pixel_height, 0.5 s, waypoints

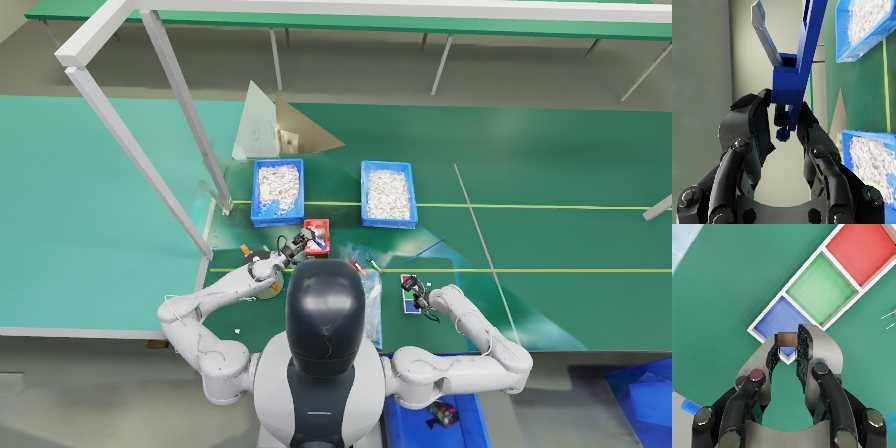R 386 1326 463, -27 92 30, 73 -1 68, 16. L -77 1075 653, 70 -1 71, -3 100 5, 19. Camera 1408, 2 84 55, 100 -2 0

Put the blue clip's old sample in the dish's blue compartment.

R413303051499499499484 L311234332500500500488
